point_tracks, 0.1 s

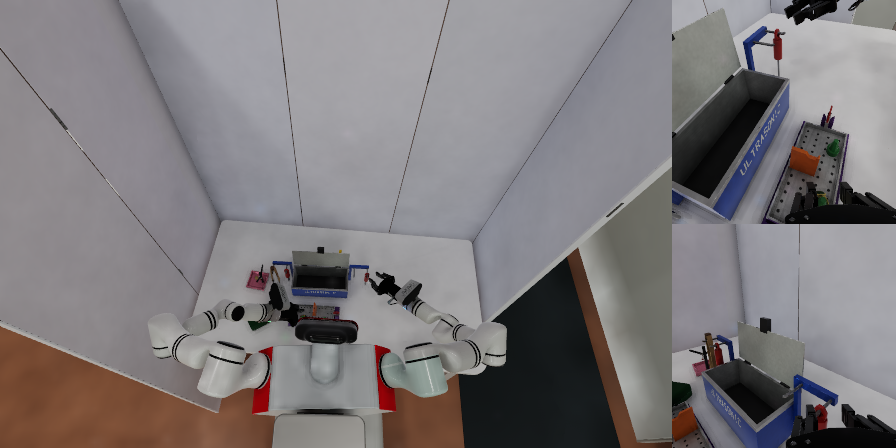R 150 207 1405, -64 -40 65, 73 -56 38, 32. L -129 347 1398, 61 23 76, 33 80 -50, 29. Camera 1447, 1 -54 -84
0: (398.7, 294.4, 1.326)
1: (370.4, 282.1, 1.395)
2: (379.7, 273.8, 1.414)
10: (279.3, 313.7, 1.307)
11: (304.0, 321.0, 1.386)
12: (300.4, 309.1, 1.411)

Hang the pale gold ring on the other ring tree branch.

0: (398.6, 294.4, 1.326)
1: (370.3, 282.1, 1.395)
2: (379.7, 273.8, 1.414)
10: (279.2, 313.7, 1.308)
11: (303.9, 320.9, 1.387)
12: (300.2, 308.8, 1.412)
